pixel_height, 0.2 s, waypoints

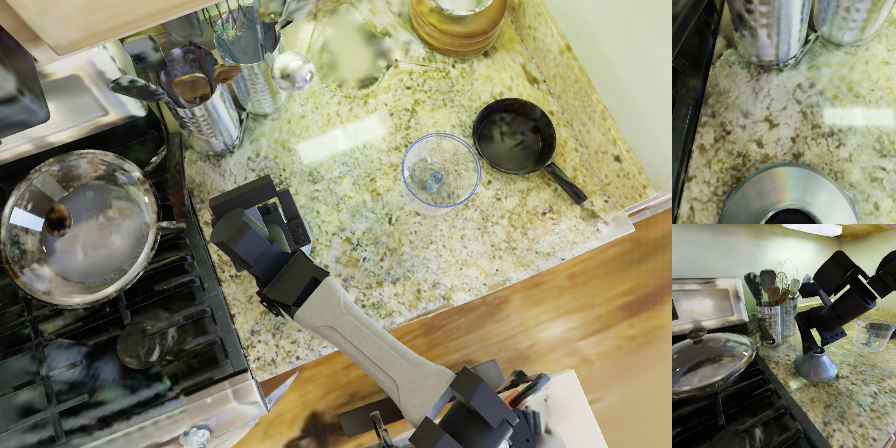R -120 812 175, -28 72 64, 91 -1 41, 74. Camera 903, 0 97 23, 100 0 0

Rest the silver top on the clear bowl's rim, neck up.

R267234090499500499500
